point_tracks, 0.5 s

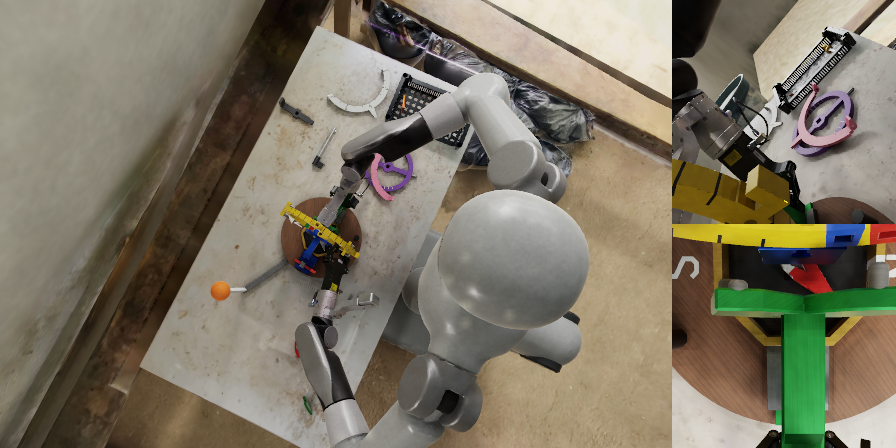R 16 -58 1413, -17 39 91, -84 -54 7, 0. L 12 69 1304, 23 -88 41, 59 46 66, 20. Camera 1434, 0 -13 -99
0: (348.8, 187.1, 1.304)
1: (344.0, 206.7, 1.412)
2: (338.5, 203.2, 1.414)
10: (330.3, 288.0, 1.255)
11: (344.3, 251.3, 1.318)
12: (336.1, 245.2, 1.291)

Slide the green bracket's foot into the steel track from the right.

0: (348.1, 188.2, 1.303)
1: (343.3, 207.8, 1.411)
2: (337.9, 204.3, 1.412)
10: (330.3, 288.0, 1.255)
11: (342.3, 249.8, 1.311)
12: (338.2, 246.8, 1.298)
